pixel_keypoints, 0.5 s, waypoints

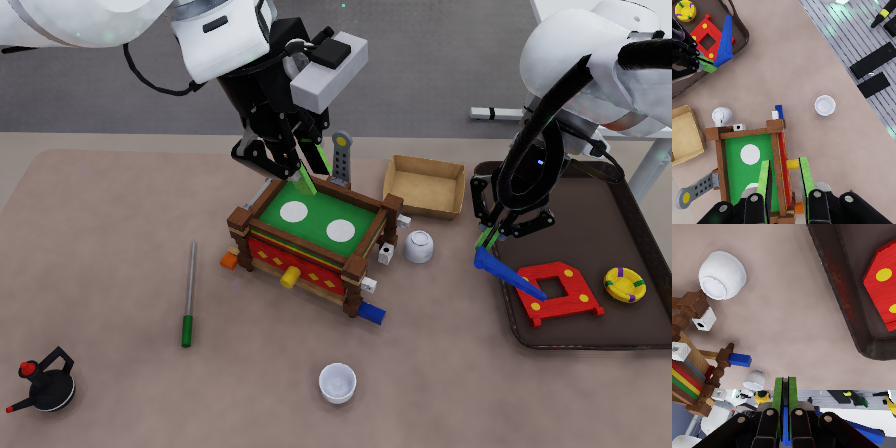R 221 27 760, -39 82 42, 87 48 -14, 7. L -27 -56 568, 36 68 64, -51 72 -47, 29. Camera 743, 0 -63 -78

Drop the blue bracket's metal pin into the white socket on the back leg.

R678405487624509464636520460 L470276496510439489541389475
